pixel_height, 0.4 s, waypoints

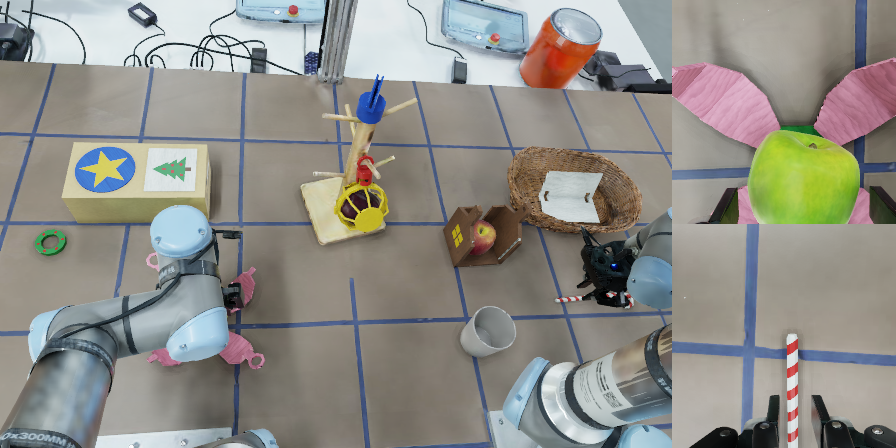R 686 904 406, 0 100 0, -14 0 99, 25. L -124 883 310, 1 100 -1, 100 -1 7, 86. Camera 954, 12 86 50, 99 -14 0

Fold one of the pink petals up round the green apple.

R586291051500500500501 L201300130500500500499
